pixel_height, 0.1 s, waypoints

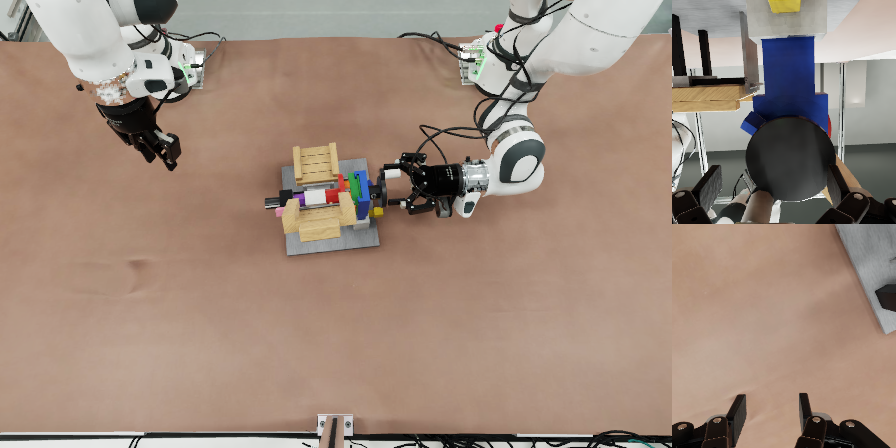R -370 629 371, -6 99 -16, 92 -1 -40, 48. L 100 753 374, -100 0 -6, 6 -4 -100, 89. Camera 932, -2 94 34, 100 2 0

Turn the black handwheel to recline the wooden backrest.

R161161302500500500501 L379192169502495500500
